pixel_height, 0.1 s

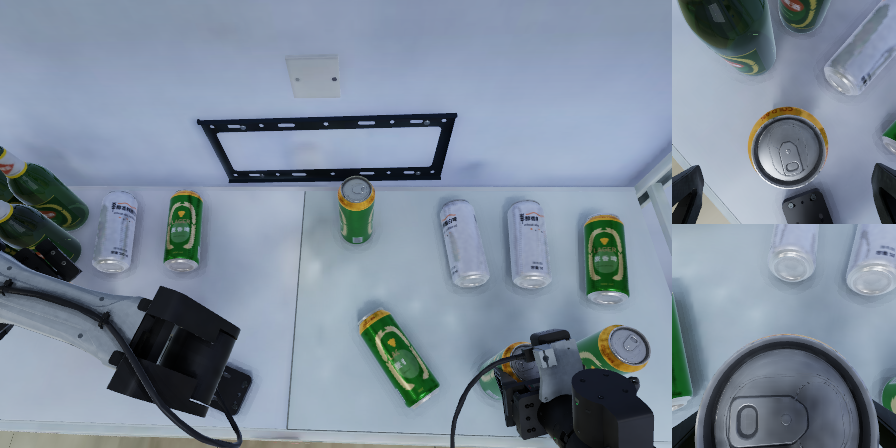R 242 662 102, -15 72 68, 98 -1 22, 66. L -469 583 201, -30 92 26, 66 0 75, 98. Camera 787, -4 88 47, 100 5 0

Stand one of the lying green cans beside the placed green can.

R525358153510500502459 L036294205500500500501
